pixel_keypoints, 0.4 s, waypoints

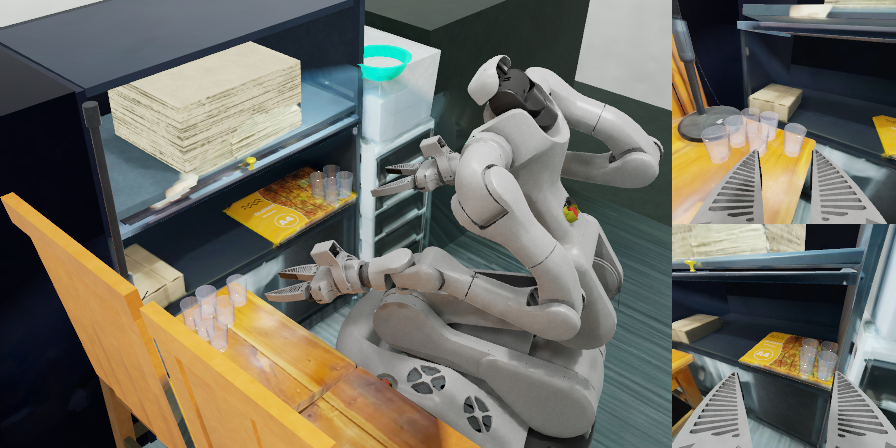R 127 -117 2100, -86 13 49, 36 -52 77, 119. L -137 145 1810, -84 14 52, 35 -61 71, 67. Camera 1256, 0 -83 -56

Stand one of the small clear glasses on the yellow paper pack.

R586426500538454502553420499 L469580526437573525422602527
